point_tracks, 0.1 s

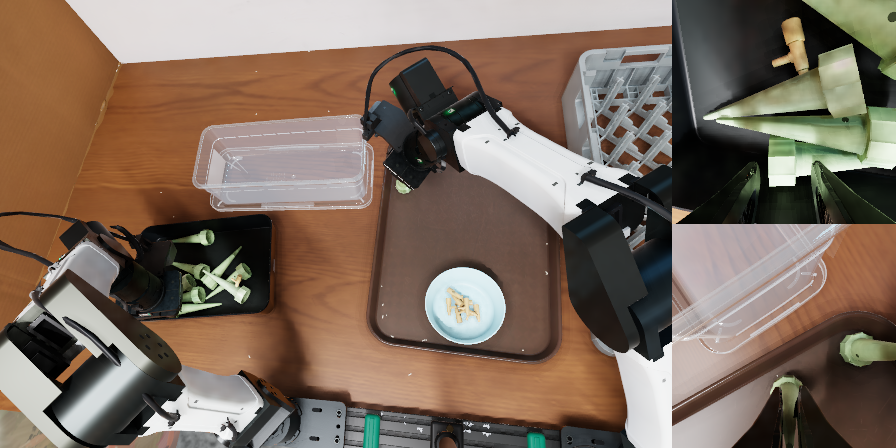R 108 -104 758, -22 7 97, 60 -78 19, 7. L -297 147 790, 5 40 91, 99 -12 0, 28. Camera 754, -19 -38 -91
0: (428.5, 146.6, 0.641)
1: (394.2, 169.3, 0.755)
2: (403.4, 157.3, 0.761)
10: (139.3, 288.1, 0.680)
11: (183.4, 304.4, 0.790)
12: (156.9, 307.6, 0.790)

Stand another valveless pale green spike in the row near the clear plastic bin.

0: (429.9, 150.3, 0.646)
1: (396.8, 172.6, 0.761)
2: (404.2, 163.1, 0.765)
10: (139.2, 289.2, 0.681)
11: (183.2, 305.6, 0.790)
12: (156.4, 308.9, 0.790)
